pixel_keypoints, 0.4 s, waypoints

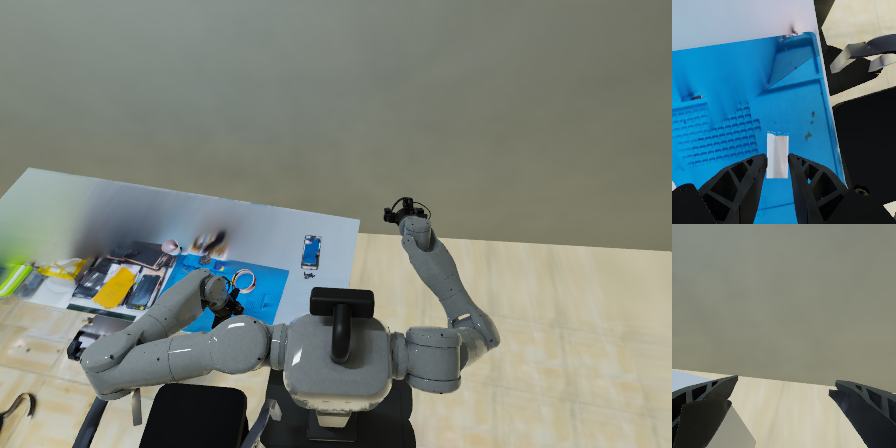R 235 -50 1286, -3 -37 93, 100 -1 3, 79. L -352 335 1230, 14 61 78, -36 77 -53, 16. Camera 1265, 2 -55 -83

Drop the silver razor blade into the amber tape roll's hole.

R571497500549480500579479500 L386616486398641491401633484
